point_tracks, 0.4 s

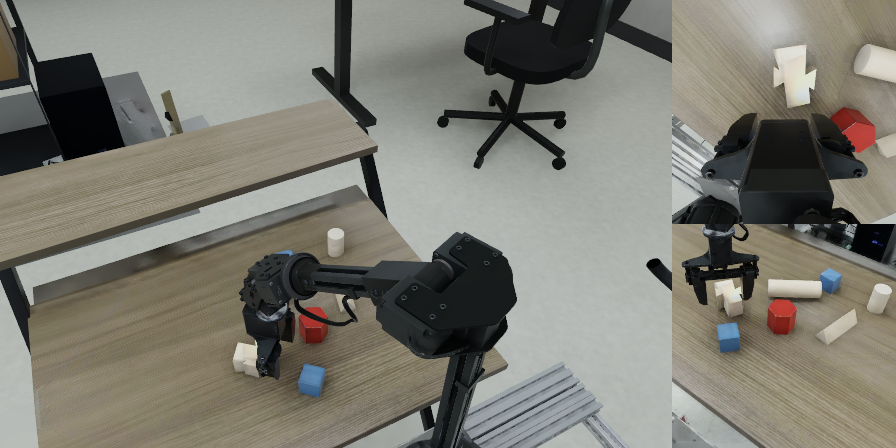R -79 176 698, 1 74 68, 24 -66 71, 56. Camera 668, 1 -73 -68
0: (270.2, 296.4, 0.616)
1: (269.4, 376.1, 0.671)
2: (286.9, 330.0, 0.725)

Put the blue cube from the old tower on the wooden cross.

0: (284.9, 297.6, 0.610)
1: (281.0, 377.5, 0.665)
2: (298.4, 330.5, 0.719)
